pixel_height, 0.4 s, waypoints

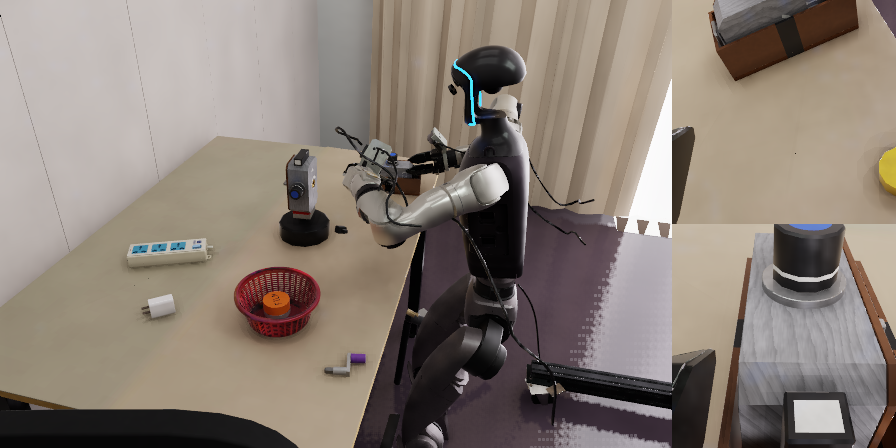R 209 677 1463, -96 25 15, 15 0 99, 67. L 92 597 1225, 29 39 88, 86 29 -41, 81. Camera 756, 0 51 86, 100 0 0

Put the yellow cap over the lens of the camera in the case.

R417160096497494493501 L366190148493496498501
